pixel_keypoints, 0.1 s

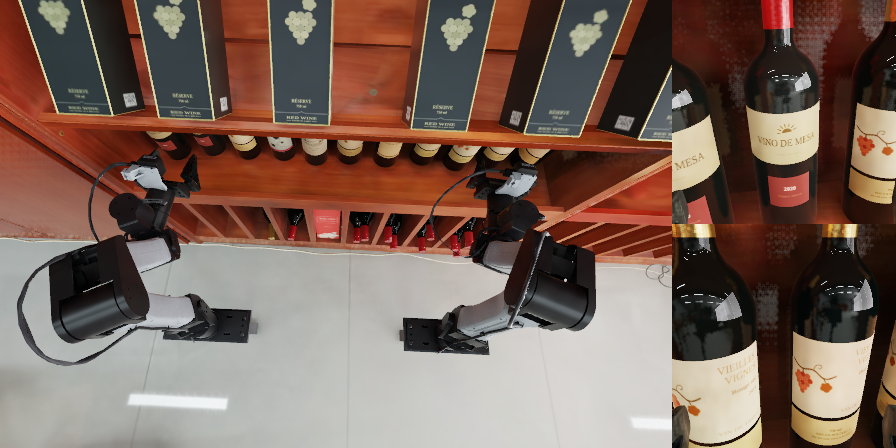R 404 -148 775, 16 -93 32, 99 15 -3, 90. L -390 -159 754, 13 -93 33, 99 12 -3, 90. Camera 837, 1 -33 -94

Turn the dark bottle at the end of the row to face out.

R676479500650408503698418502 L324469500362406500317398500
